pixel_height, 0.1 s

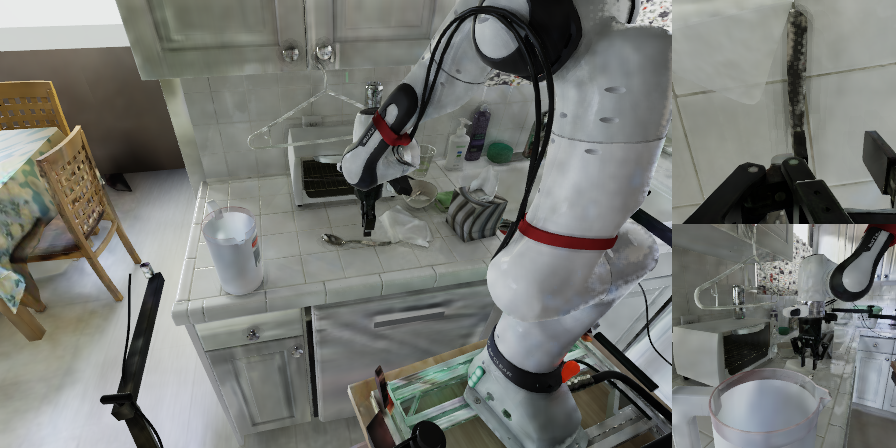R 89 644 774, 1 100 -1, 5 -1 -100, 37. Camera 925, 0 63 78, 100 0 0

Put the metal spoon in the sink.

R370229274501496502501
